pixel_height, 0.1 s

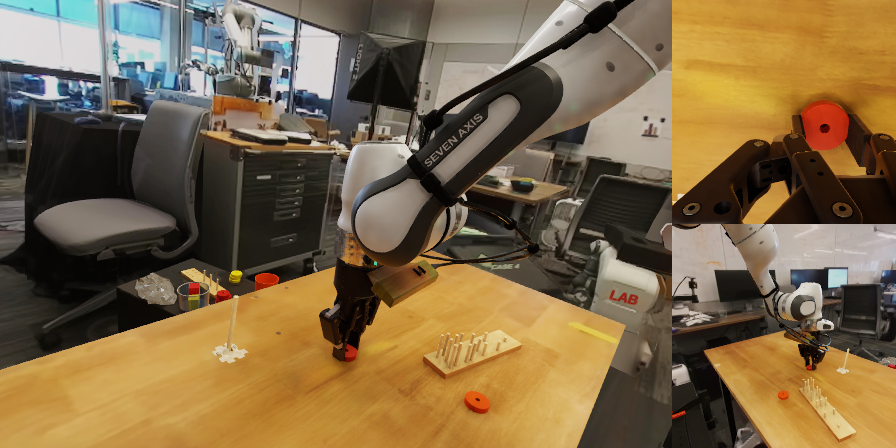R 68 387 546, 0 100 0, -66 0 -75, 36. Camera 401, 4 30 95, 99 -13 0

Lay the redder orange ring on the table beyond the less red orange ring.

R347348014500500499525
